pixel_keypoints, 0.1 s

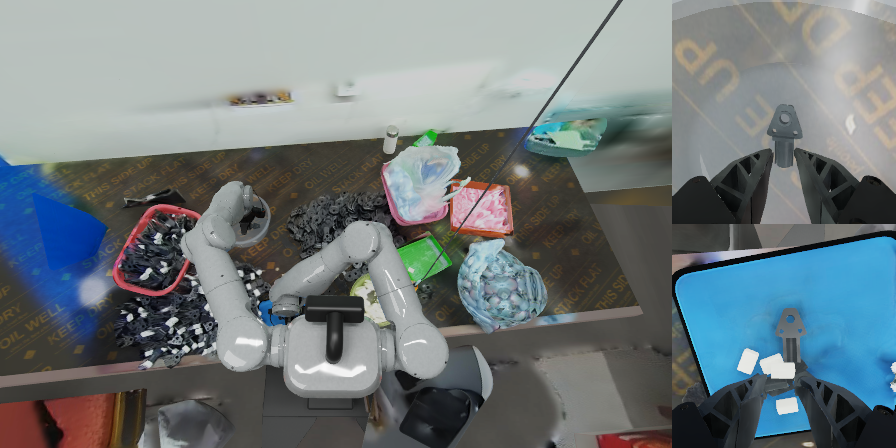R -149 323 1299, -2 45 89, -100 1 -2, 31. L -349 2 1482, -4 38 92, 0 93 -38, 18. Camera 1358, 2 -46 -89

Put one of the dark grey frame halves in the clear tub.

R455627506467639506450640505 L409482495414508494415491497
